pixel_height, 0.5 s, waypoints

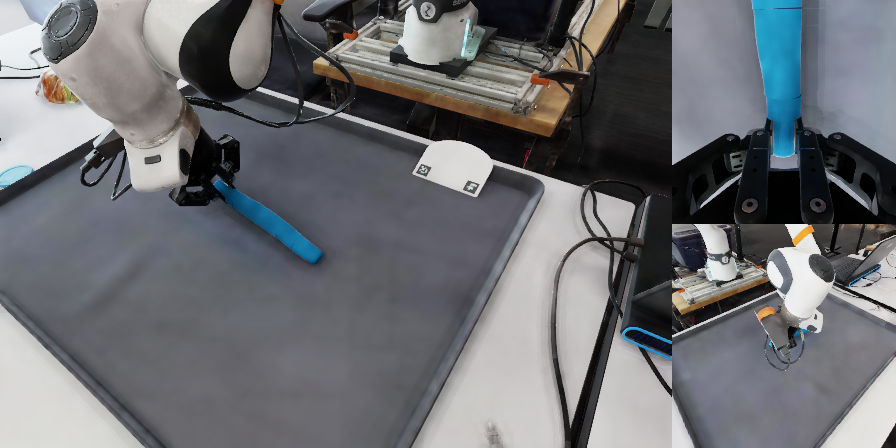R -213 449 522, 13 93 35, -66 35 -67, 19. Camera 474, -5 72 70, 100 6 0

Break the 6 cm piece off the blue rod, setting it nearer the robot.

R222192032527527518481
